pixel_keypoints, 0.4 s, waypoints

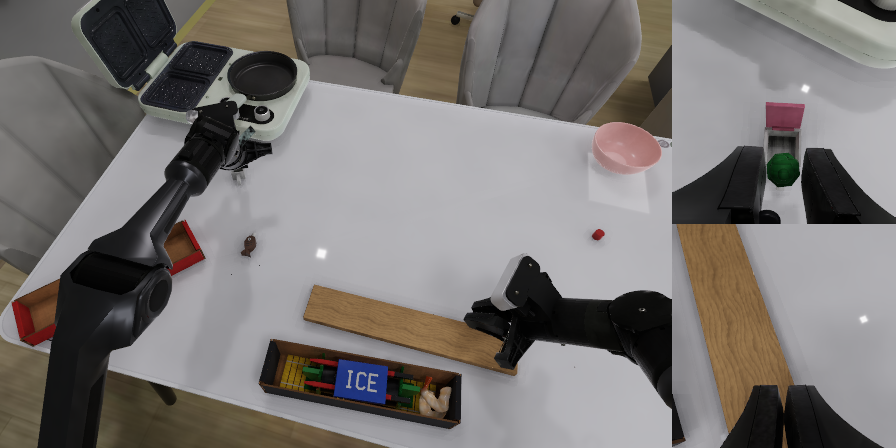R 215 138 631, -56 10 82, 56 -69 46, 0. L -205 -129 828, -10 -4 99, 99 -14 9, 16. Camera 695, 0 -55 -83

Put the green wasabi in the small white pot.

L389394532406404527391407527
